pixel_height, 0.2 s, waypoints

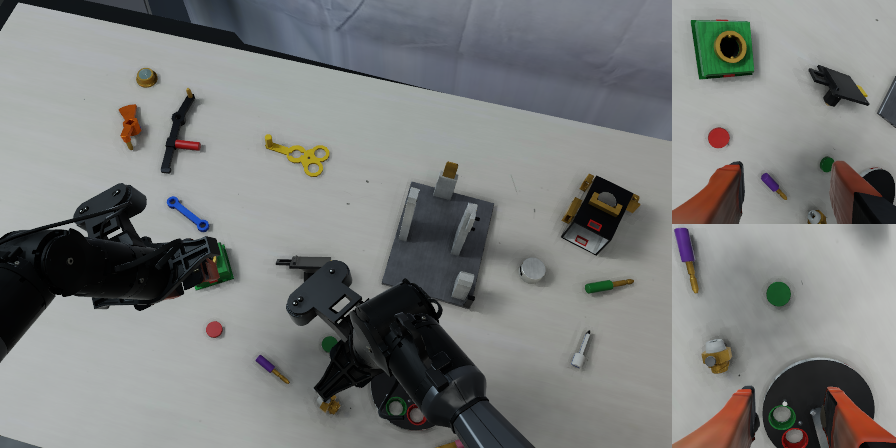R 35 772 194, -8 99 13, 73 -3 68, 37. L -174 730 271, 39 89 26, 87 -45 23, 46. Camera 895, 0 91 42, 100 0 0

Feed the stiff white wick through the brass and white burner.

R392330142510513505501 L208290151485495495499
